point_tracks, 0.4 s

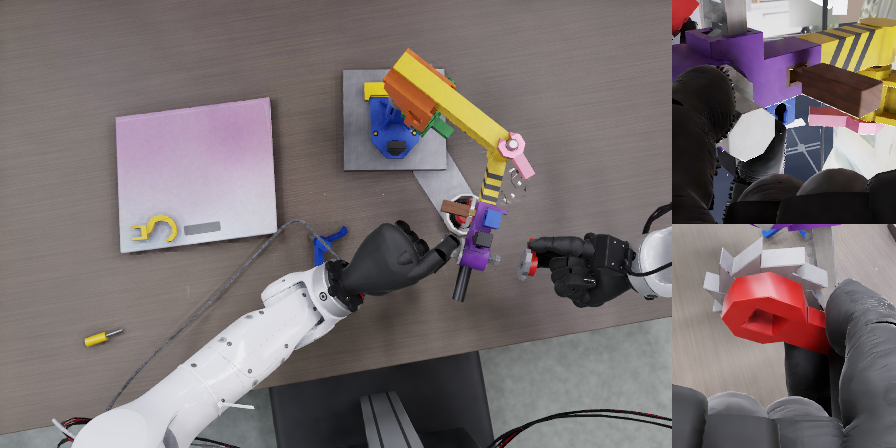R 269 36 970, -70 -56 44, 14 -71 -69, 12, tips 16 -130 191, 16 -156 187, -2 -123 118, 10 -123 107, 23 -120 99. L 154 34 946, 98 -3 21, 13 -72 -69, 17, tips -17 127 194, -18 153 192, -27 122 116, -12 121 111, 6 120 104. Camera 1167, 0 -8 -100
0: (605.6, 303.0, 0.917)
1: (526.4, 258.0, 0.981)
2: (534.1, 242.1, 0.959)
3: (0.016, -0.130, 0.191)
4: (0.016, -0.156, 0.187)
5: (-0.002, -0.123, 0.118)
6: (0.010, -0.123, 0.107)
7: (0.023, -0.120, 0.099)
10: (363.9, 252.3, 0.921)
11: (453.2, 239.6, 0.934)
12: (446.6, 258.5, 0.959)
13: (-0.017, 0.127, 0.194)
14: (-0.018, 0.153, 0.192)
15: (-0.027, 0.122, 0.116)
16: (-0.012, 0.121, 0.111)
17: (0.006, 0.120, 0.104)

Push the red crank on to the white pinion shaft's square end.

0: (594.4, 304.0, 0.915)
1: (517.5, 255.6, 0.975)
2: (522.5, 245.5, 0.962)
4: (0.016, -0.157, 0.187)
7: (0.024, -0.120, 0.099)
10: (363.9, 252.2, 0.921)
11: (451.6, 243.8, 0.939)
12: (448.1, 254.0, 0.953)
